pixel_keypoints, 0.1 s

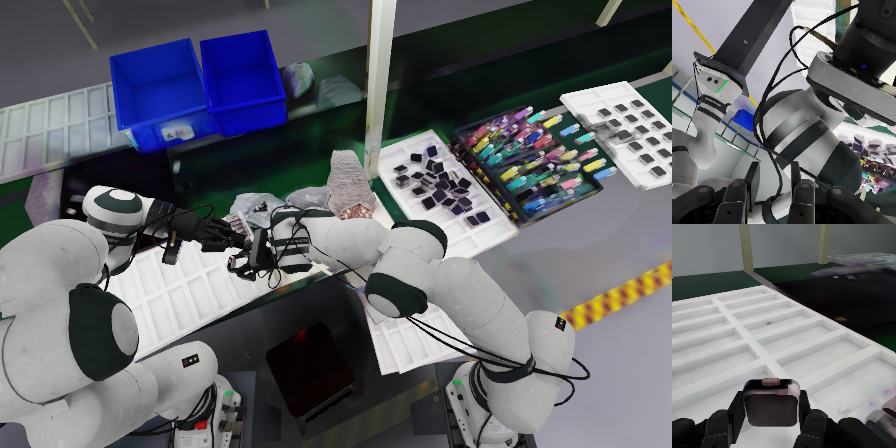R -342 133 1187, -92 17 35, 4 -85 52, 47. L -255 45 943, 90 29 34, -12 -57 82, 30. Camera 1147, -2 -51 -86

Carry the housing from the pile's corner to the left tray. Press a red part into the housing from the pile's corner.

R429553510399566521400556503 L359506500406518497404533504
